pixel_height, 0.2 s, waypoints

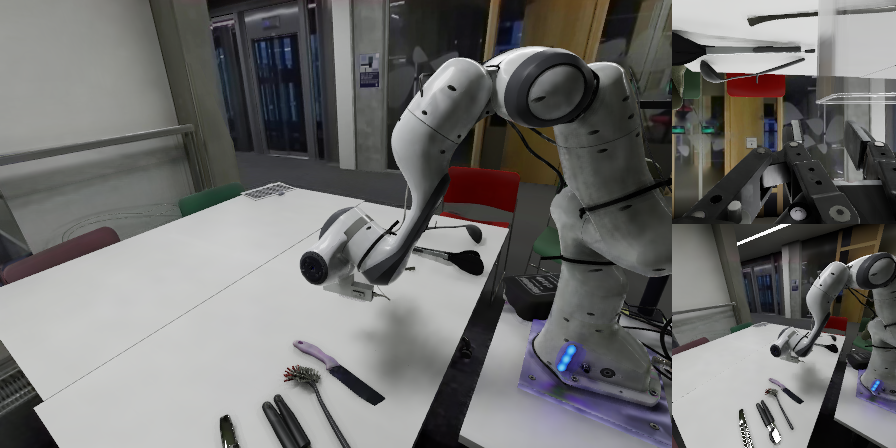R 75 462 837, 40 35 85, -90 1 43, 37. Camera 657, -2 41 91, 100 5 0

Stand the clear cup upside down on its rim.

R369252170499499501499
